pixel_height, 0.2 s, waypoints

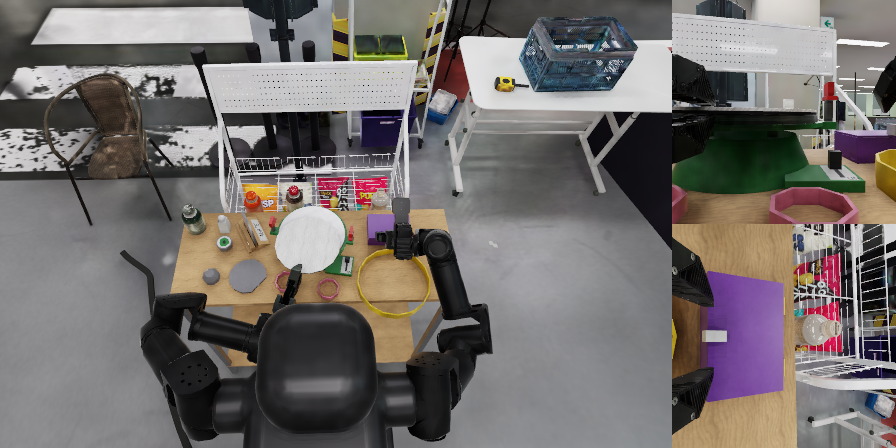R 197 1169 721, 0 79 61, 100 -1 0, 58. L -106 1171 594, 25 0 97, 0 100 0, 6. Camera 1361, 1 84 55, 100 -1 0

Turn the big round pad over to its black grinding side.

R392234192500500500499 L299263218500500500494
